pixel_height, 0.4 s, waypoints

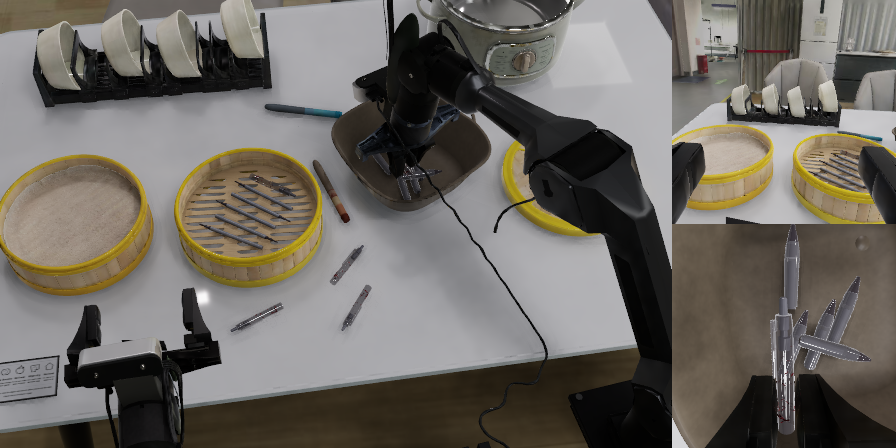R 107 886 773, -6 99 11, 85 -1 52, 9. L -211 764 448, -19 -2 98, 98 -1 19, 90. Camera 966, 1 80 60, 100 -1 0

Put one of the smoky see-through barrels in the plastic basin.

R402164062499500501491
